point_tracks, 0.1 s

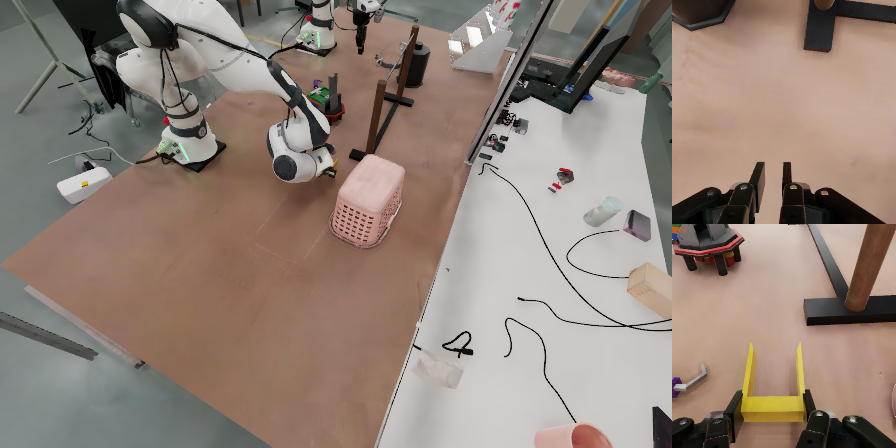R -40 -214 1163, 28 -18 94, 91 37 -20, 51. L 119 -824 1455, 5 63 78, -25 76 -60, 18. Camera 871, 6 -58 -81
0: (314.4, 168.0, 1.050)
1: (317.0, 164.6, 1.170)
2: (334.0, 170.8, 1.156)
10: (361.3, 21.6, 1.362)
11: (360.2, 52.2, 1.443)
12: (361.8, 48.8, 1.466)

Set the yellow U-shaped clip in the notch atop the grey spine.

0: (313.7, 168.6, 1.055)
1: (321.0, 166.7, 1.171)
2: (328.4, 169.5, 1.165)
10: (361.4, 21.6, 1.362)
11: (360.2, 52.2, 1.443)
12: (361.8, 48.8, 1.466)
